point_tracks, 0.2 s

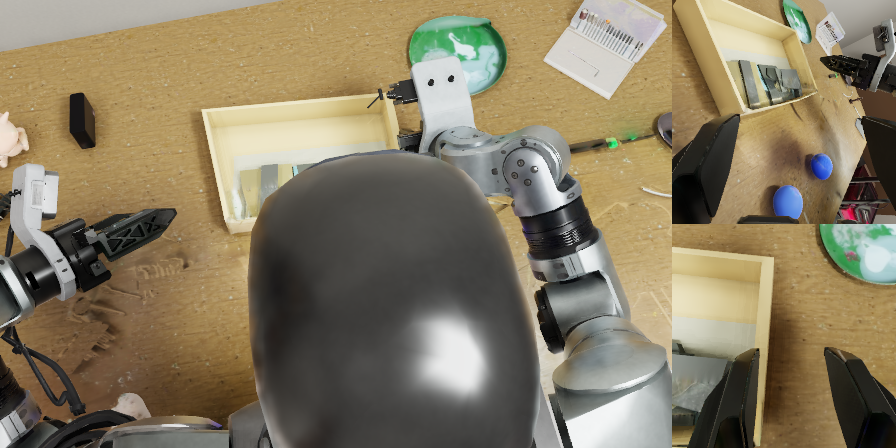R 97 -100 781, -16 -30 94, 98 -18 11, 35. L -179 -6 670, 72 -44 54, 59 -3 -81, 70. Camera 764, 0 -37 -93
0: (456.9, 156.8, 0.668)
1: (398.9, 139.1, 0.778)
2: (446.1, 130.9, 0.784)
10: (31.5, 277.8, 0.605)
11: (168.8, 216.2, 0.633)
12: (133.8, 219.9, 0.706)

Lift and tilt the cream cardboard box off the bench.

0: (424.9, 154.2, 0.682)
1: (377.6, 134.7, 0.793)
2: (423.8, 128.1, 0.797)
10: (45.3, 264.5, 0.621)
11: (177.8, 203.6, 0.638)
12: (151.5, 210.8, 0.716)
